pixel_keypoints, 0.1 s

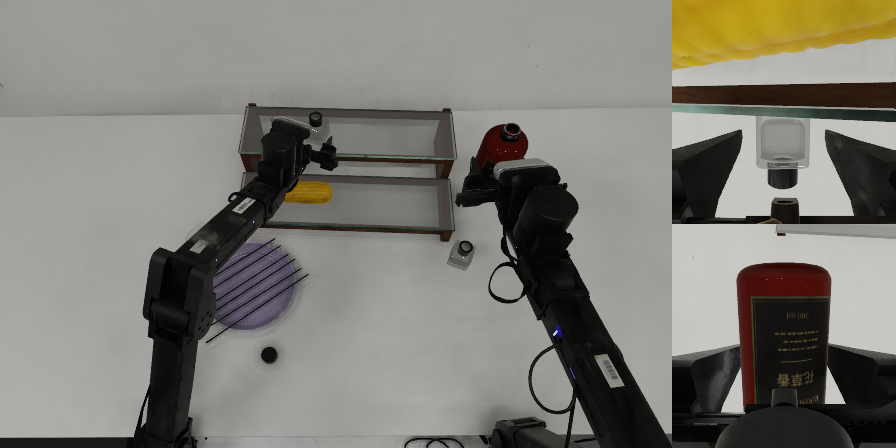R 271 -106 752, -8 -77 63, -100 9 -2, 69. L -49 -194 973, 35 -62 70, -93 -31 19, 72. Camera 906, -2 -47 -88

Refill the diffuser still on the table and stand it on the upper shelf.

R682486500672405500644408500 L449424464452367466494387464
